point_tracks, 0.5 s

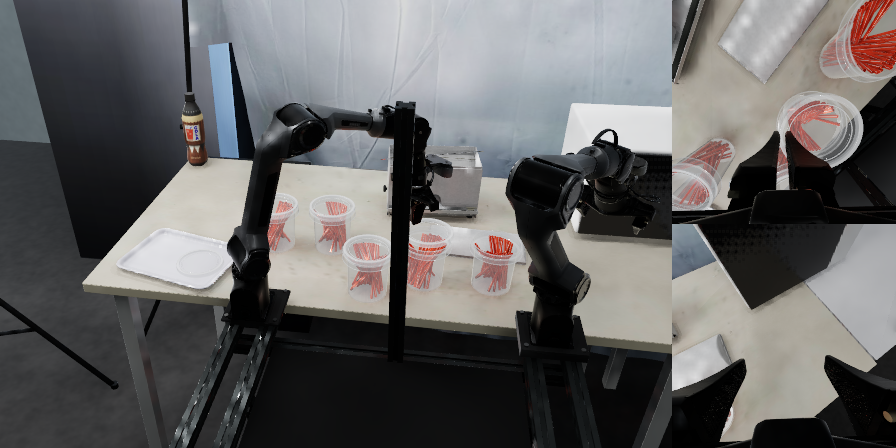R 574 -12 1265, 38 47 80, 76 34 -56, 100. L 177 -16 1362, 9 83 55, 44 46 -77, 8. Camera 836, 0 -86 -52
0: (610.4, 188.6, 1.169)
1: (583.0, 209.0, 1.298)
2: (641.2, 228.0, 1.231)
10: (413.8, 170.0, 1.296)
11: (418.3, 219.8, 1.351)
12: (411.5, 214.1, 1.373)

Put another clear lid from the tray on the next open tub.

0: (610.6, 188.6, 1.169)
1: (583.1, 209.0, 1.298)
2: (641.4, 228.0, 1.231)
10: (413.7, 170.9, 1.296)
11: (417.5, 220.1, 1.354)
12: (412.8, 216.1, 1.369)
